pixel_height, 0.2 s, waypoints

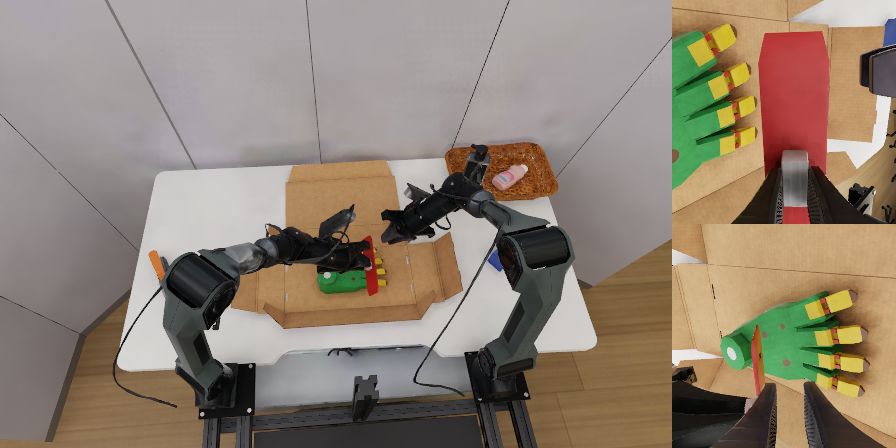R 108 908 461, -63 77 -12, 77 64 3, 14. L 44 921 399, 72 68 10, 68 -73 6, 13. Camera 1051, -2 88 48, 100 2 0

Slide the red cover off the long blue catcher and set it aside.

R401233136501500492501 L359262140500500500487
